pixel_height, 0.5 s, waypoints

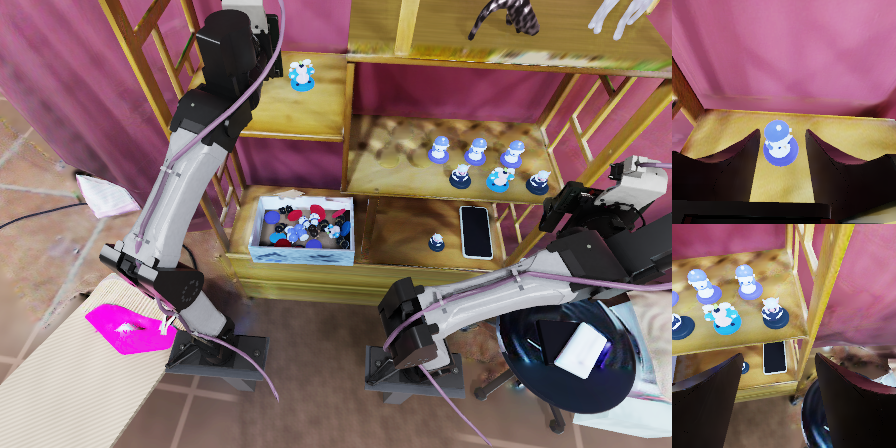R 417 515 377, 20 21 96, 98 1 -20, 71. L -136 388 639, 0 1 100, 100 1 0, 46. Camera 900, 1 84 54, 100 -1 0

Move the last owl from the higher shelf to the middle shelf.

R570205385500500500501 L259050492498497500501
